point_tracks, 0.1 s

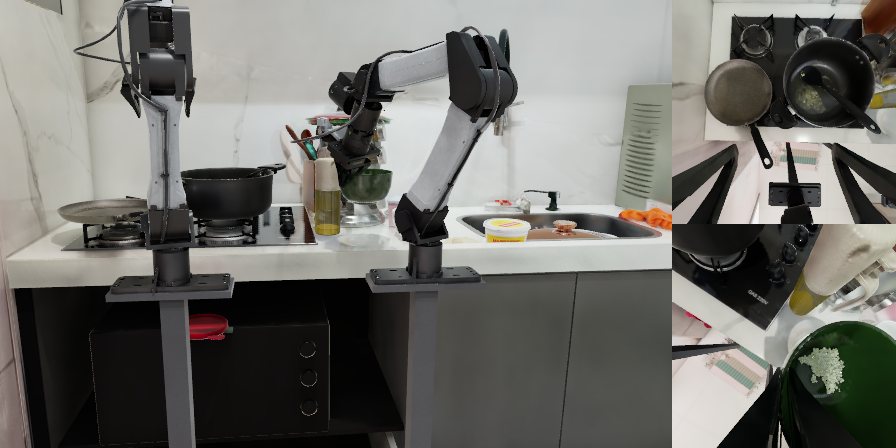R 18 -95 1218, -25 75 61, 75 -25 62, 9. L -368 -242 1186, -7 76 64, 99 -3 15, 98. Camera 323, 0 -98 -21
0: (359.2, 134.0, 1.145)
1: (339.5, 182.1, 1.209)
2: (349.1, 179.5, 1.227)
10: (155.6, 56.8, 1.109)
11: (191.6, 110.7, 1.194)
12: (134.3, 110.5, 1.177)

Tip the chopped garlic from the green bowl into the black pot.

0: (359.1, 134.5, 1.147)
1: (340.9, 182.0, 1.214)
2: (347.6, 180.1, 1.226)
